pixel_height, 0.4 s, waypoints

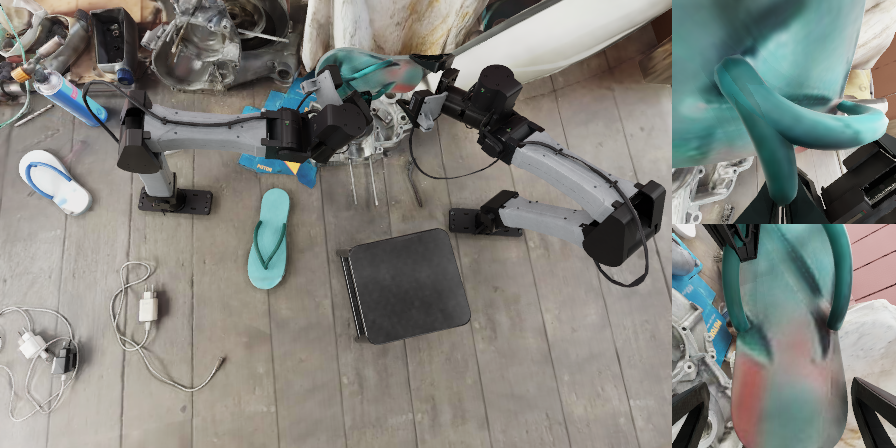R 160 628 437, -79 20 57, 12 -87 47, 97. L 65 617 394, 52 33 79, 59 -80 -5, 4. Camera 890, 0 98 19, 100 0 0

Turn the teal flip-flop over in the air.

R409079267503500501501 L366096275500500499496
